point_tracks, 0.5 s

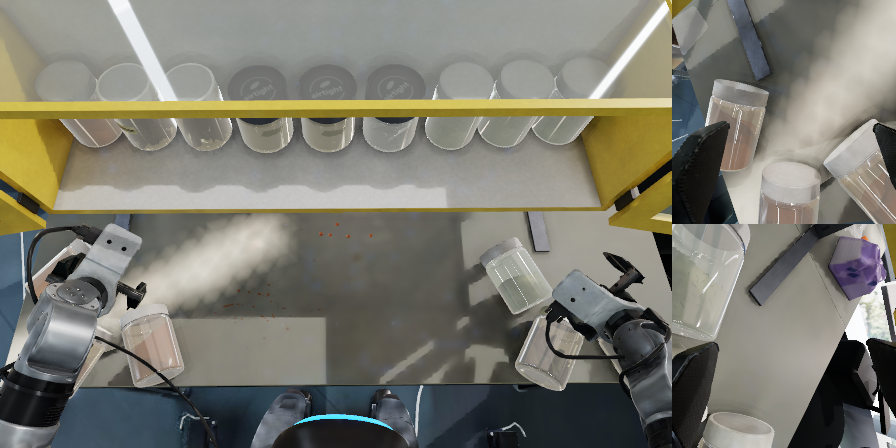R 379 81 669, 7 -44 89, 50 -76 -41, 81. L -335 74 667, -18 -15 97, 84 49 22, 81. Camera 805, 0 -41 -91
0: (628.9, 330.1, 0.562)
1: (563.5, 301.0, 0.690)
2: (612.8, 253.3, 0.648)
10: (82.2, 298.1, 0.550)
11: (144.5, 288.8, 0.678)
12: (79.8, 257.7, 0.655)

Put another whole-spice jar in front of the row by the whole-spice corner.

0: (652.7, 355.5, 0.564)
1: (589.1, 332.7, 0.694)
2: (647.2, 292.0, 0.659)
10: (67.0, 321.6, 0.570)
11: (123.0, 324.6, 0.695)
12: (60.4, 293.8, 0.675)
